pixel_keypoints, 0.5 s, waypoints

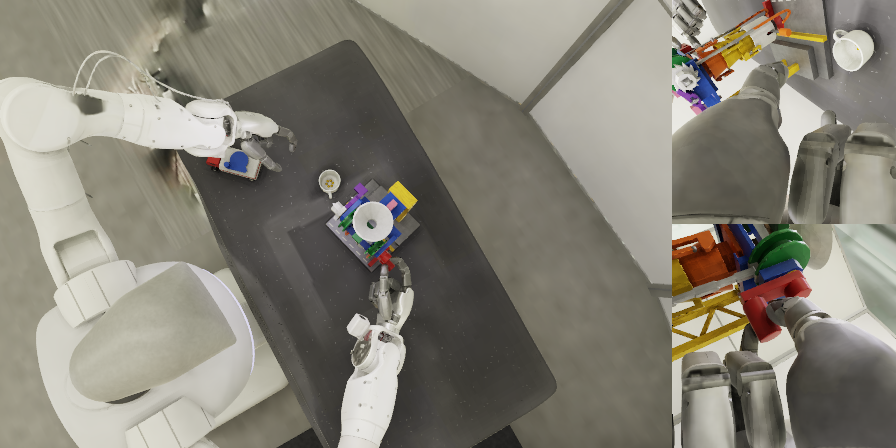R 120 93 1083, -34 -92 -22, -53 38 -76, 16, tips -45 -86 192, -43 -107 192, -23 -77 97, -4 -81 91, 15 -88 82. L -132 -162 1149, 39 61 69, 43 -78 45, 53, tips -50 67 200, -48 130 199, -21 75 100, -1 76 94, 18 83 84. Camera 1322, 0 -16 -99

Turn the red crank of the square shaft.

R567627500554556498549564502t500500500i500500500 L402350528438377528424416531t498496500i498505500
